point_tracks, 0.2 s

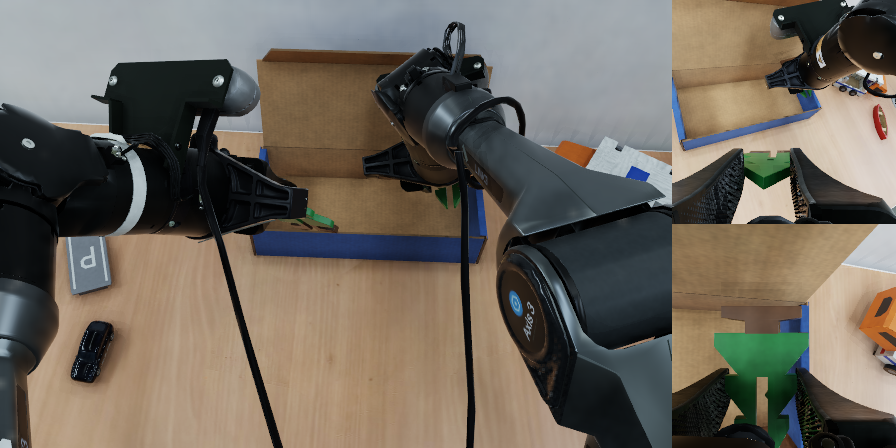R 129 -54 720, 27 23 94, 96 -11 -25, 43. L -56 -25 510, 53 -2 85, 85 11 -52, 31. Camera 655, 0 -56 -83
0: (435.3, 139.9, 0.608)
1: (420.8, 180.4, 0.728)
2: (476.3, 173.2, 0.712)
10: (152.5, 189.0, 0.408)
11: (292.2, 196.1, 0.497)
12: (242.9, 191.1, 0.523)

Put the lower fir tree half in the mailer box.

0: (430.9, 156.8, 0.628)
1: (435.9, 191.7, 0.743)
2: (452.9, 189.7, 0.738)
10: (152.3, 189.2, 0.408)
11: (276.5, 194.7, 0.505)
12: (257.1, 192.7, 0.515)
